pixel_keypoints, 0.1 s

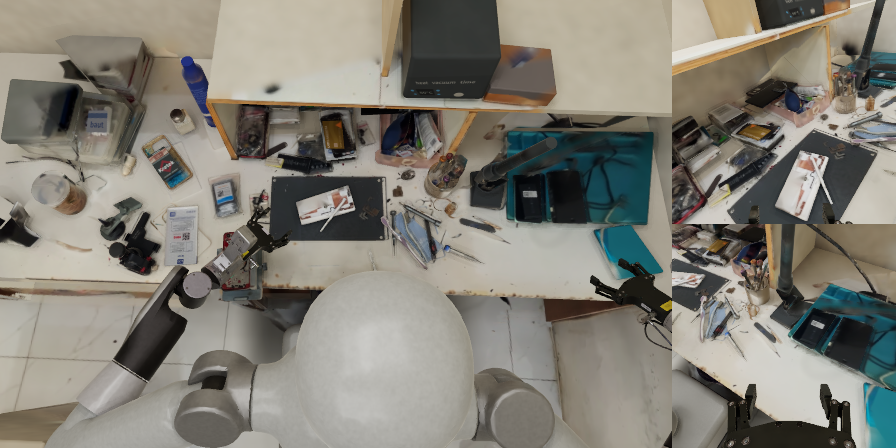R 584 106 921, -38 -49 78, 88 -45 15, 69. L -147 -1 1063, 60 -56 58, 70 72 -3, 69. Camera 1168, 0 -31 -95

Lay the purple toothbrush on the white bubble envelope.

L432535505477525512458480509
